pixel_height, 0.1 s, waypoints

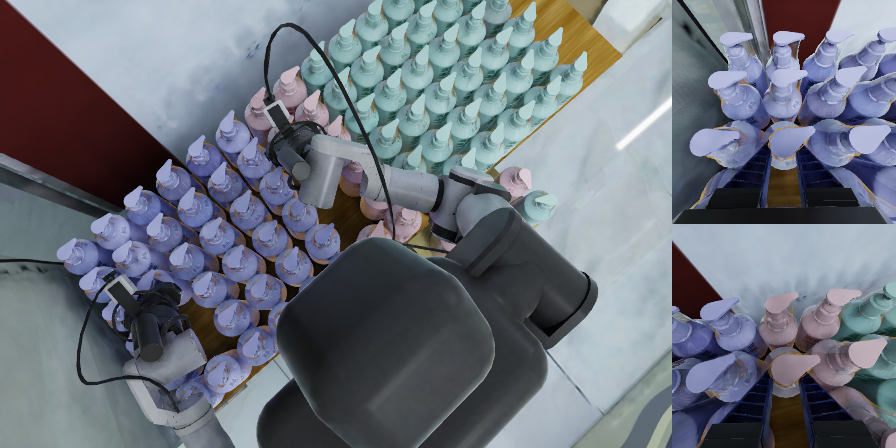R -120 1039 389, -39 73 57, 83 0 56, 33. L -404 1042 43, -44 73 52, 76 0 65, 32. Camera 1230, 0 99 17, 100 0 0

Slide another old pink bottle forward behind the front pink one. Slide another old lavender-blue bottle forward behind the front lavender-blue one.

R282132196502500501467 L147285195503500503468
